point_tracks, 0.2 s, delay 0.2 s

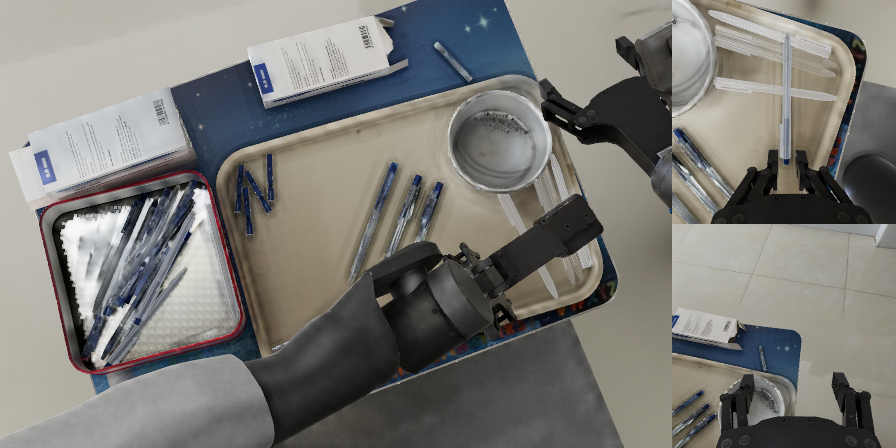R 224 -137 980, -38 -63 67, 88 -48 5, 72. L 156 58 1112, 31 -6 95, 54 83 -12, 16. Camera 1151, 0 -15 -99
0: (665.8, 149.9, 0.899)
1: (542.1, 95.1, 0.977)
2: (631.9, 46.0, 0.982)
10: (467.3, 295.6, 0.998)
11: (500.1, 296.2, 1.110)
12: (479.9, 266.1, 1.115)

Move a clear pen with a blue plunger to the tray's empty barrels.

10: (462.1, 295.9, 0.979)
11: (495.9, 296.7, 1.091)
12: (476.0, 267.0, 1.095)
